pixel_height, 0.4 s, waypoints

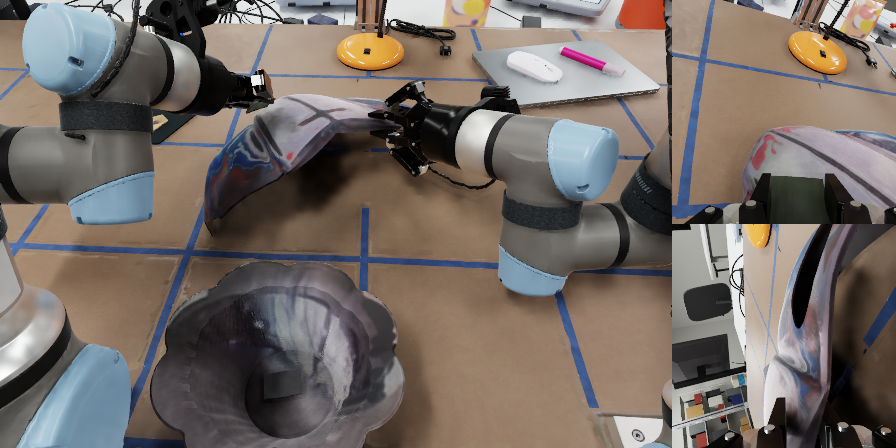R 60 394 572, -61 34 71, 13 93 -34, 22. L -122 369 600, 38 59 71, 92 -34 -21, 38. Camera 481, -1 73 68, 100 1 0

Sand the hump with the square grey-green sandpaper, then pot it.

R379124085499500500478 L258111102505494501463
